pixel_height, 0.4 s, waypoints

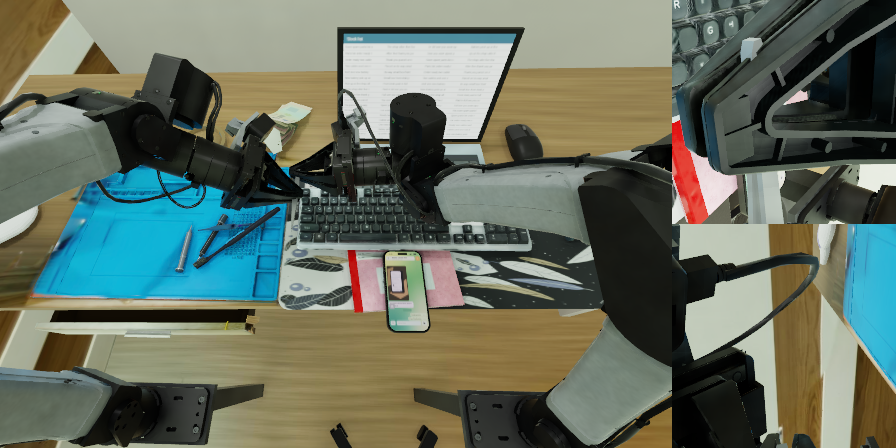R -63 386 288, -99 12 3, 12 99 -2, 5. L -70 382 245, 83 56 -2, 56 -83 -2, 9. Camera 551, -1 89 45, 100 1 0

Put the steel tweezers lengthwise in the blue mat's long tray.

R299171165500500500533 L291193168501500501491
